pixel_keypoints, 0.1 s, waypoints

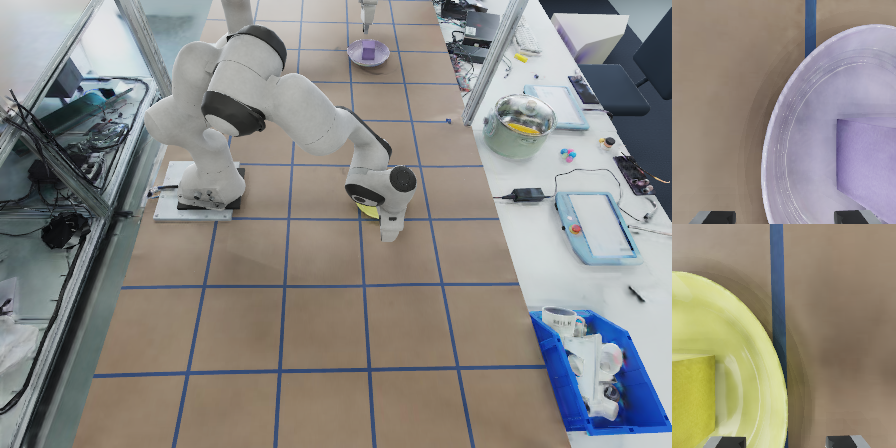R 152 -30 1144, -4 28 96, -1 96 -28, 35. L 138 -908 1684, -6 80 59, 3 60 -80, 42. Camera 1010, 3 -53 -85

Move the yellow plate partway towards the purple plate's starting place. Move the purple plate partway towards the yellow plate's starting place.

R556467506549475505549495508 L533171509532216511531214505
